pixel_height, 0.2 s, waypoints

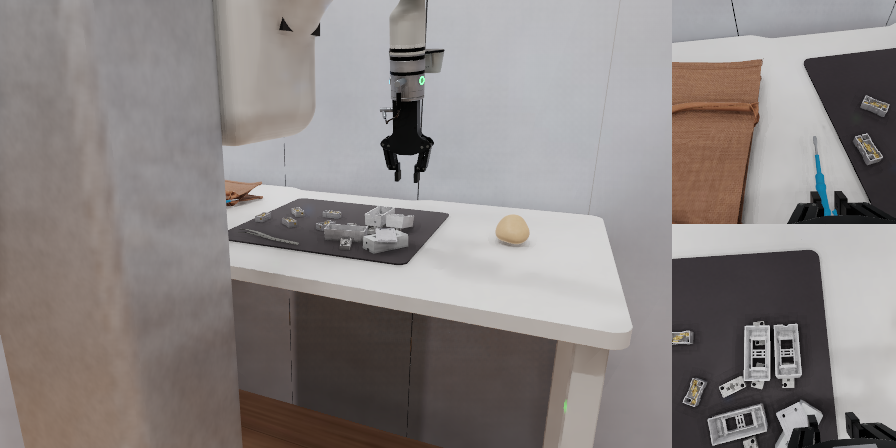R 128 160 872, 7 99 13, 91 -1 -41, 30. L -268 242 1015, 37 77 52, 81 0 -59, 18. Camera 295, 0 28 96, 100 0 0

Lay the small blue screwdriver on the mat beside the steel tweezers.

R406182119502500500486 L216200057500512499484
